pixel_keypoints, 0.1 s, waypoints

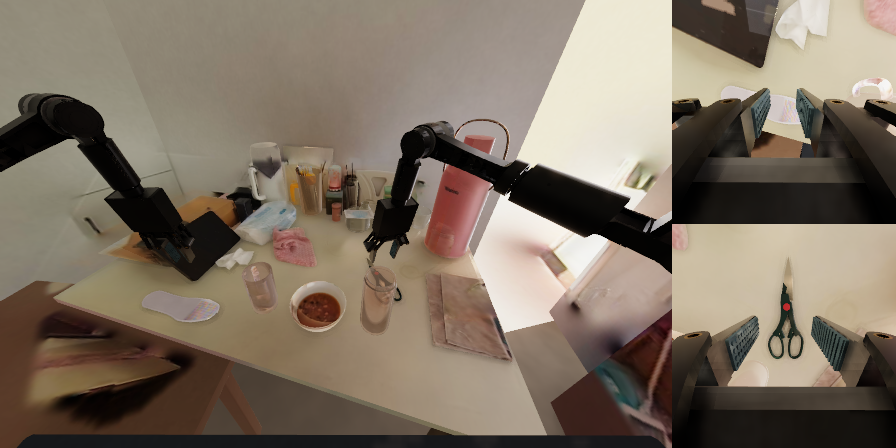R 143 98 658, -4 74 67, 96 -16 23, 60. L -415 87 579, 0 74 68, 100 -2 2, 30. Base. Camera 547, -1 -85 -53

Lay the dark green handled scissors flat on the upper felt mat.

R553511522532555518559548519 L323499500358548501336548500 B500500500
